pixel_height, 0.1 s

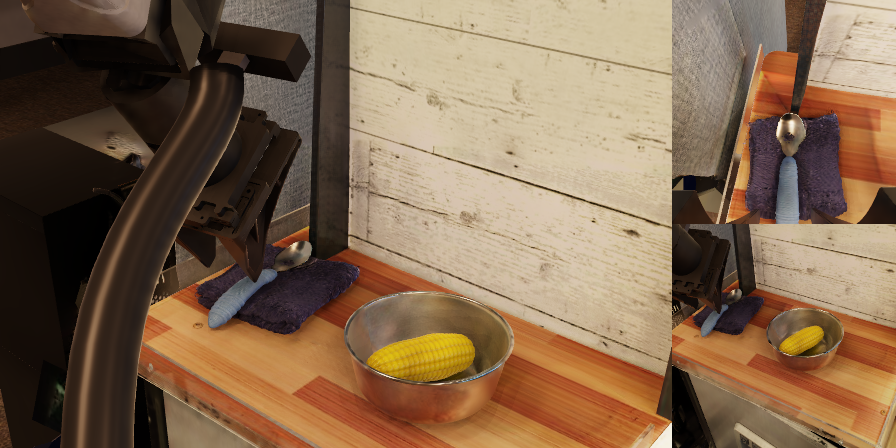R -86 360 641, 31 81 50, 86 0 -52, 44. Camera 408, 0 45 89, 100 0 0

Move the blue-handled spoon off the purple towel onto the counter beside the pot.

R240269037503503498499
